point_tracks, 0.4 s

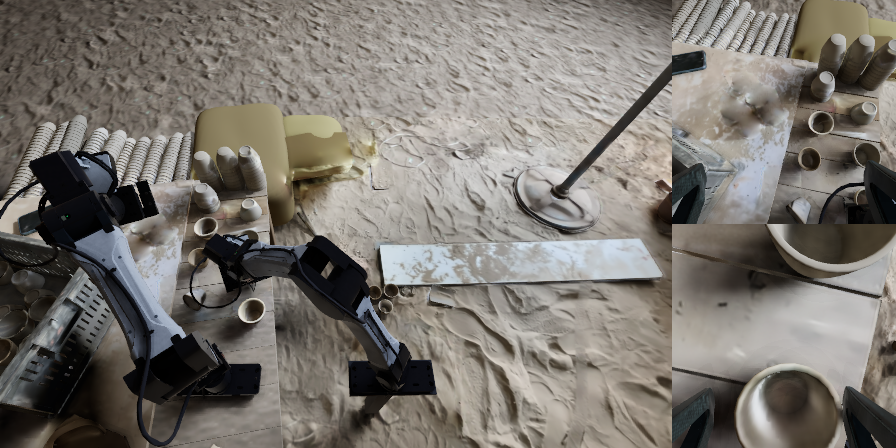R -247 141 1003, -17 21 96, 92 -31 23, 82. L -431 -41 712, -28 -17 94, 93 -28 23, 98. Camera 1427, 2 -57 -82
0: (245.6, 270.3, 0.887)
1: (231.0, 280.2, 0.991)
2: (266.2, 267.9, 1.014)
10: (100.7, 212.1, 0.599)
11: (152.3, 196.0, 0.725)
12: (89.3, 211.9, 0.699)

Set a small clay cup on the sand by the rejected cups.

0: (247.0, 270.2, 0.891)
1: (233.9, 280.2, 0.996)
2: (265.7, 268.7, 1.018)
10: (100.1, 211.8, 0.595)
11: (151.9, 193.6, 0.721)
12: (88.6, 209.1, 0.695)
